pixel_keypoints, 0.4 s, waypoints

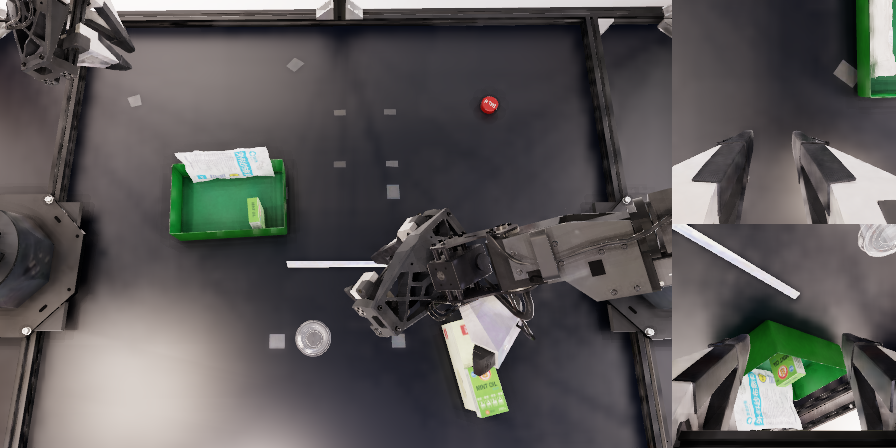R 38 63 587, -52 15 84, -58 65 -48, 52. L -264 -211 601, 43 25 87, 0 96 -27, 21. Camera 693, -1 -27 -96

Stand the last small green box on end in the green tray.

R638592452608608470562655474 L195153500288271499292225501
